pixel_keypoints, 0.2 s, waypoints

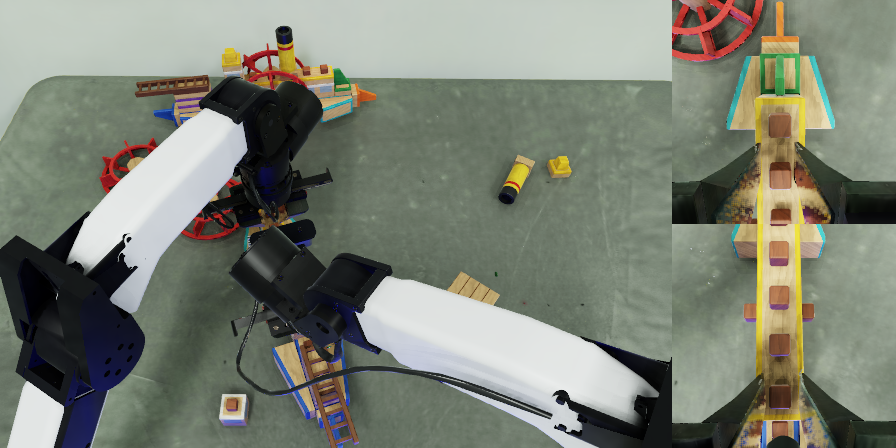R -45 99 662, -16 11 98, 95 -26 18, 19. L -91 -6 737, -7 41 91, 95 -26 19, 20. Camera 708, 0 -58 -81

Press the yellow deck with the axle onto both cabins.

R474612473446615477479600479 L430415475447475479423485480
